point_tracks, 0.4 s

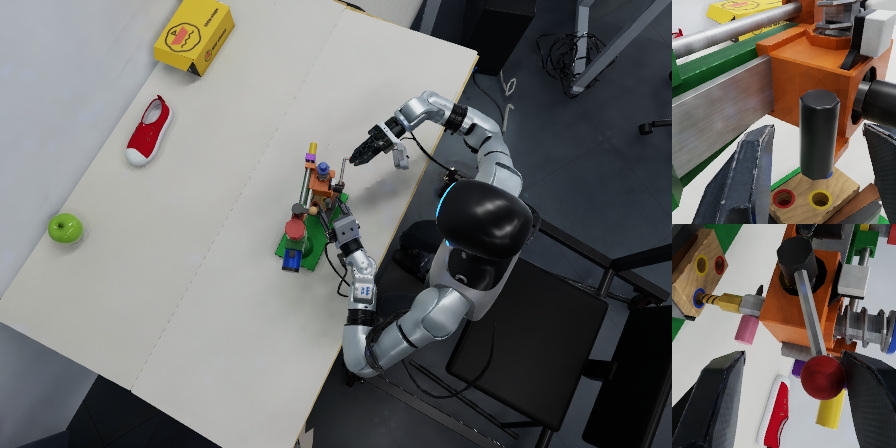R 47 -148 1062, -76 62 20, -28 -3 -96, 41. L -16 -45 1057, -44 -85 29, 90 -42 13, 39. Camera 1159, 0 -24 -97
0: (396.0, 127.0, 1.038)
1: (358.9, 163.1, 1.092)
2: (352.7, 158.9, 1.033)
10: (352.5, 249.3, 1.022)
11: (340.7, 199.5, 1.061)
12: (317.9, 210.0, 1.053)

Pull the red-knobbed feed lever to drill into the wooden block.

0: (417.1, 124.4, 1.030)
1: (376.1, 159.1, 1.077)
2: (369.5, 149.1, 1.020)
10: (363.7, 266.7, 1.005)
11: (342.1, 216.7, 1.029)
12: (321.0, 232.1, 1.023)
